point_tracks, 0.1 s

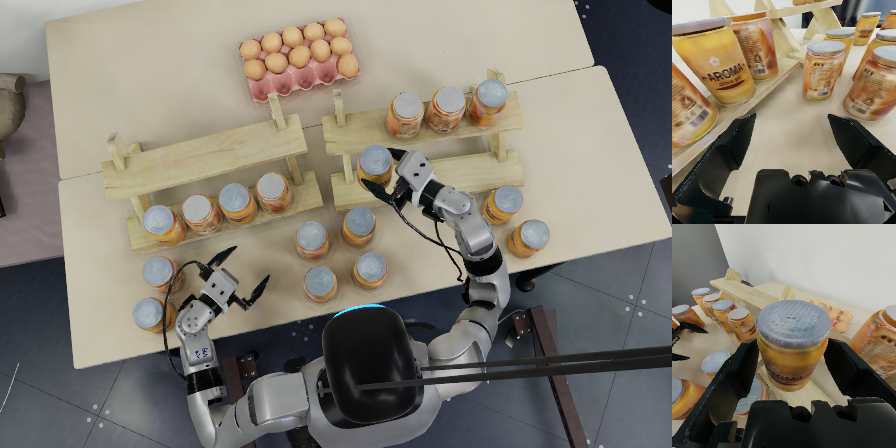R 73 -101 1127, -79 -45 41, 56 -80 20, 64. L -169 79 1230, 60 -65 47, 76 65 -6, 82. Camera 1270, 0 -24 -97
0: (435.0, 196.2, 1.078)
1: (364.2, 185.6, 1.118)
2: (389.9, 148.7, 1.136)
10: (206.1, 308.9, 1.174)
11: (268.7, 282.1, 1.227)
12: (229.5, 247.7, 1.233)

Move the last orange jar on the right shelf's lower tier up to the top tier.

0: (436.2, 196.0, 1.076)
1: (371.4, 175.4, 1.118)
2: (384.4, 156.8, 1.127)
10: (206.1, 308.9, 1.174)
11: (268.7, 282.1, 1.226)
12: (229.5, 247.7, 1.233)
